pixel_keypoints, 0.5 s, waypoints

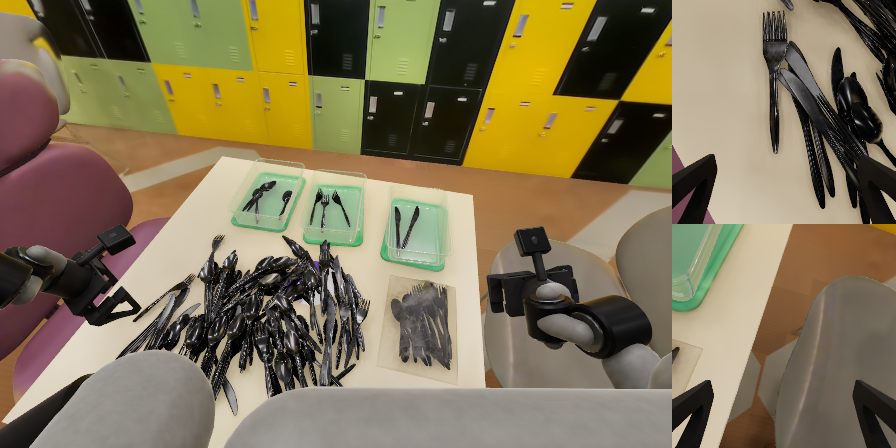R 342 108 627, 14 -7 99, 98 -16 -15, 89. L -398 132 617, 25 43 87, 76 47 -45, 89. Base. Camera 637, 1 -70 -72

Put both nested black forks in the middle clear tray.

R711613500 L225578500301629502274583498 B524493496
